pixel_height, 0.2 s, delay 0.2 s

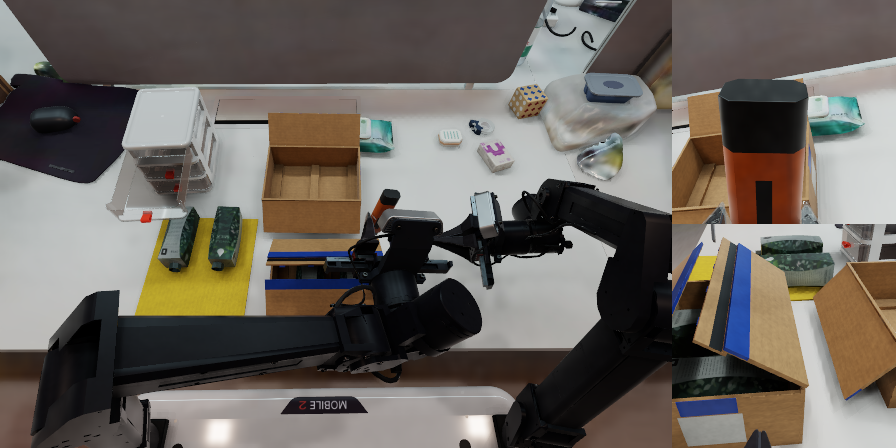R 177 571 300, -98 19 6, 6 0 100, 0. L 67 467 275, -10 14 99, 98 20 7, 24. Camera 704, 0 86 50, 100 -1 0

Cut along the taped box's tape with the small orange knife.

R435240133500500500500 L340210233483488489476
